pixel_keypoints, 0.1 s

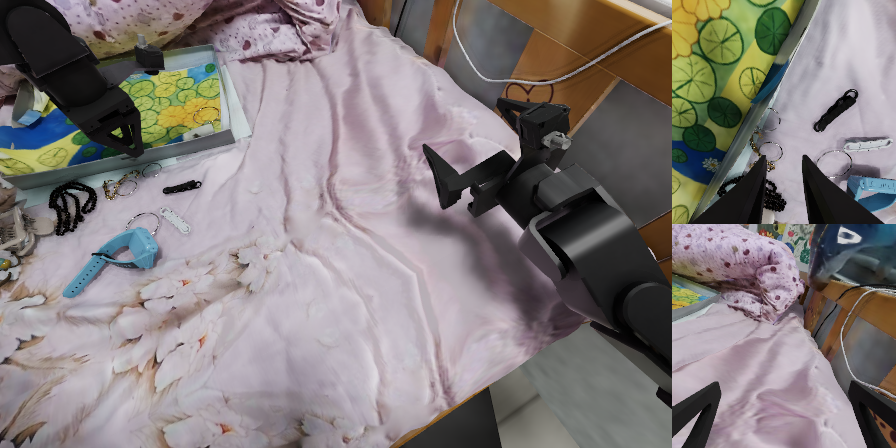R 158 -113 361, -41 -77 48, 85 -51 -9, 99. L -304 -117 440, 2 49 87, 75 57 -33, 27. Base. Camera 401, 0 -48 -87

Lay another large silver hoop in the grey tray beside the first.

R703470501 L203310440289433452269407456 B500500500
